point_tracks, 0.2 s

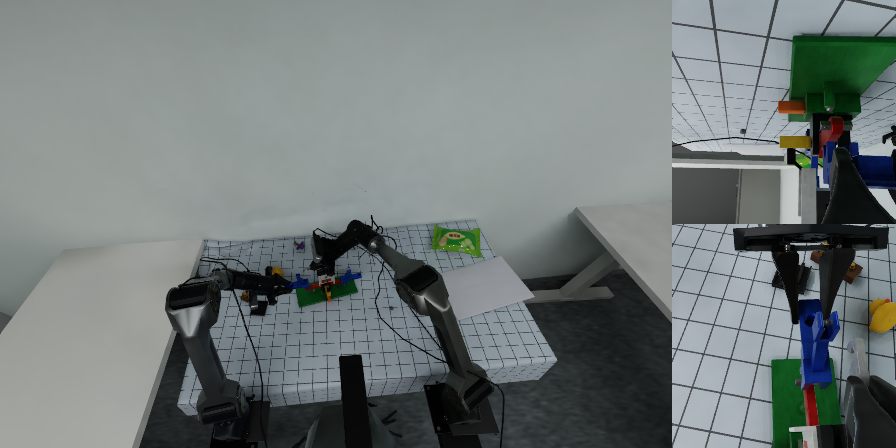R -77 146 931, -68 56 47, -20 -76 62, 4. L -175 230 977, 76 25 61, -26 -74 63, 24. Camera 984, -3 -66 -75
0: (337.3, 248.2, 0.874)
1: (314.2, 269.2, 0.924)
2: (313.2, 263.2, 0.939)
10: (256.9, 283.7, 0.904)
11: (286.9, 282.2, 0.991)
12: (288.7, 292.8, 0.963)

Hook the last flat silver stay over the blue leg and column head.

0: (337.3, 247.9, 0.869)
1: (313.8, 269.0, 0.917)
2: (312.9, 264.1, 0.929)
10: (256.9, 283.8, 0.904)
11: (287.3, 285.0, 0.983)
12: (288.2, 289.9, 0.971)
